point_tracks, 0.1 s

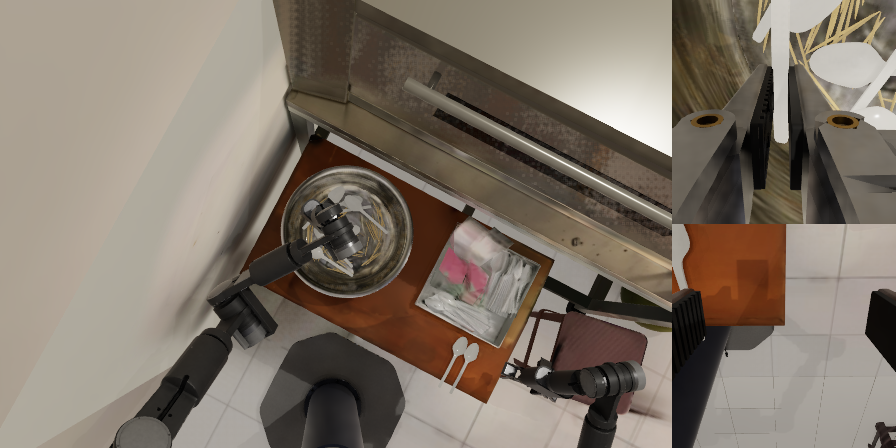R 444 386 1365, -11 27 96, 88 47 -3, 72. L -61 -11 1436, -14 3 99, 71 69 8, 7. Camera 1517, 1 -8 -100
0: (540.0, 382.2, 1.250)
1: (500.8, 373.1, 1.367)
2: (534.6, 391.0, 1.364)
10: (317.2, 217.9, 1.317)
11: (316.0, 223.2, 1.437)
12: (308.5, 216.0, 1.435)

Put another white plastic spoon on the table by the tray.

0: (540.0, 382.2, 1.250)
1: (500.4, 372.9, 1.367)
2: (535.0, 391.3, 1.364)
10: (318.6, 218.9, 1.315)
11: (317.4, 224.0, 1.435)
12: (310.4, 217.3, 1.433)
